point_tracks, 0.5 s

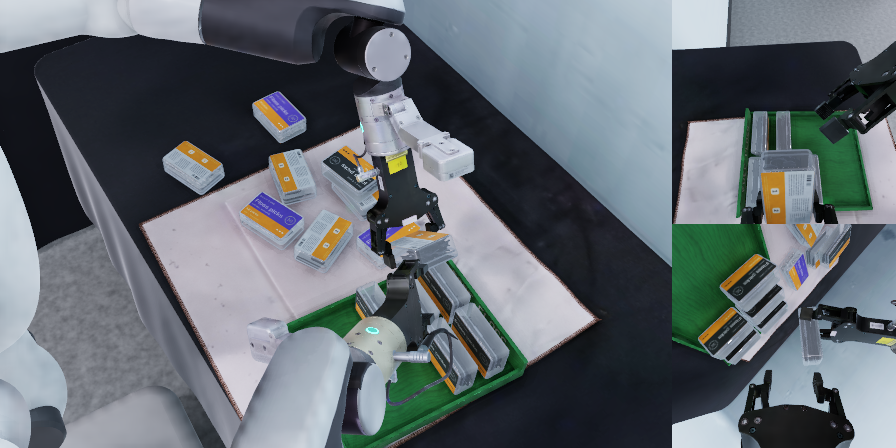R 94 82 872, 39 -26 89, -15 -97 -21, 52. L 95 29 978, 22 88 41, -88 36 -31, 57. Camera 932, 0 -61 -79
0: (384.4, 337.5, 0.766)
1: (423.6, 326.3, 0.880)
2: (415.4, 266.1, 0.864)
10: (392.8, 159.5, 0.928)
11: (384.5, 257.9, 0.966)
12: (435.9, 235.4, 0.990)

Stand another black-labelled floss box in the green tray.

0: (367.3, 324.0, 0.781)
1: (426.5, 306.1, 0.883)
2: (402.7, 248.9, 0.872)
10: (395.4, 165.1, 0.919)
11: (404.7, 262.0, 0.948)
12: (422.2, 250.2, 0.970)
